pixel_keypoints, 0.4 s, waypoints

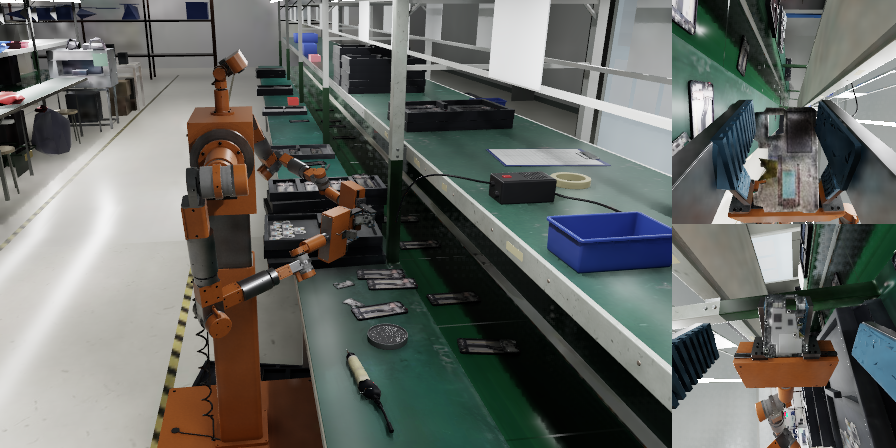R 64 2 1930, 61 -27 75, -10 91 41, 88. L 116 -19 1993, 55 38 -74, 9 -91 -41, 40. Camera 899, 0 -94 -34

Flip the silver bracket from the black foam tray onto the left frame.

R505510519529473519525517518 L514473501535488505534496497
